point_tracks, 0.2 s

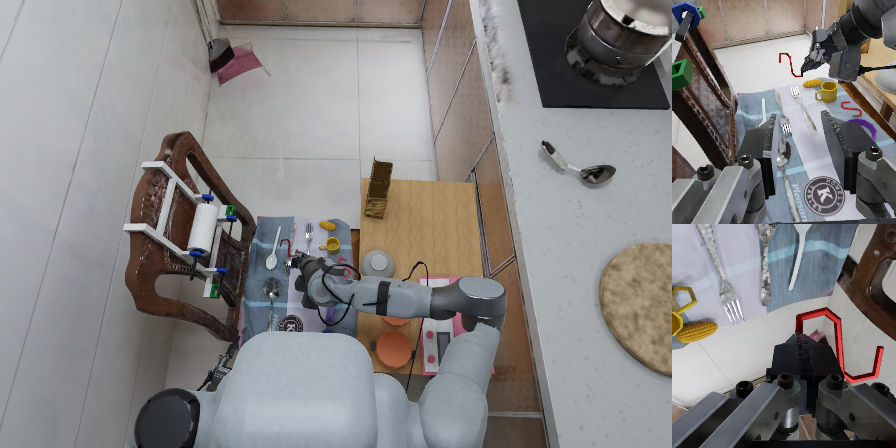R -119 87 1307, -34 -26 90, -90 -19 -40, 4. L -228 293 1062, 24 -67 70, 97 24 -10, 28. Camera 1420, 1 -41 -91
0: (308.5, 266.2, 1.199)
1: (300.9, 253.0, 1.312)
2: (293.7, 251.7, 1.302)
10: (224.2, 386.6, 0.978)
11: (253.6, 344.0, 1.060)
12: (235.6, 338.9, 1.065)

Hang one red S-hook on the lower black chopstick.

0: (302.1, 268.8, 1.182)
1: (291.4, 250.8, 1.286)
2: (285.4, 249.7, 1.276)
10: (224.2, 386.6, 0.978)
11: (253.7, 344.1, 1.060)
12: (235.5, 338.9, 1.065)
